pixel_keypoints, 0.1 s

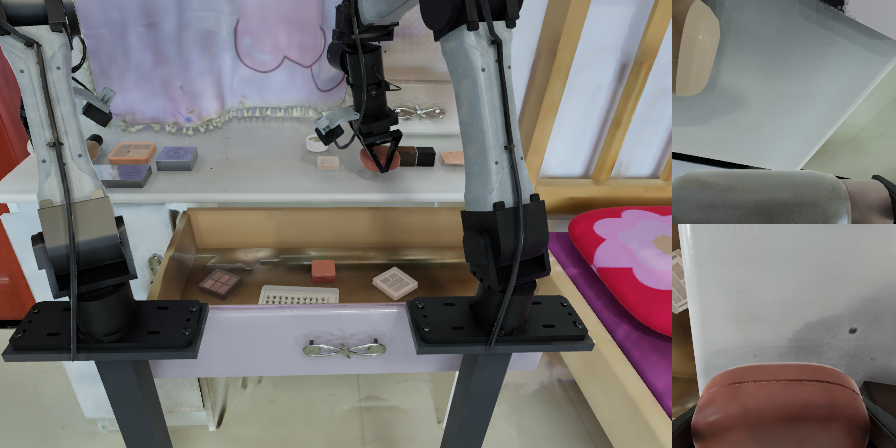R 75 -121 859, 16 82 55, -23 -51 83, 69. L -505 -145 817, -31 88 37, 44 48 -76, 86. Camera 413, 3 -84 -55

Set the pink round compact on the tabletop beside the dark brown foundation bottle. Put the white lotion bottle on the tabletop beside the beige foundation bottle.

R529311507542417518531393500 L207273507197388515204359506
